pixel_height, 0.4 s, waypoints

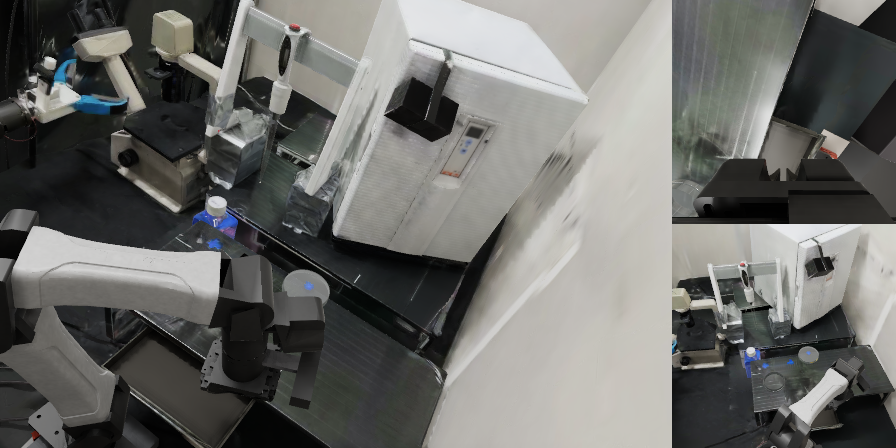R 3 657 349, 12 99 5, -15 7 -99, 9. Camera 699, 19 64 74, 96 -28 0

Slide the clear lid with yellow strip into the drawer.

R261332050510441465520
